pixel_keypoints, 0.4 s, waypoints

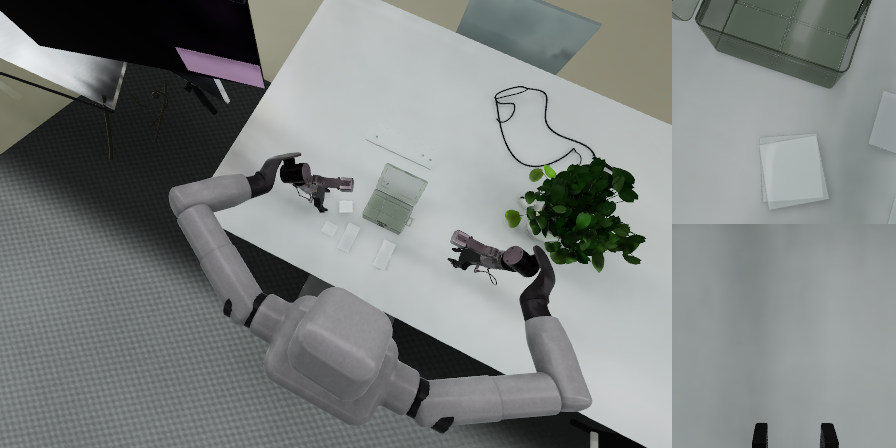R 405 107 1181, -42 1 91, 46 -86 21, 32. L -39 -90 1282, 35 27 90, -12 96 -24, 67. Camera 1271, 0 -24 -97

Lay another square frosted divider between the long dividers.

R646551500614558499621535501 L498456515510490511510453517
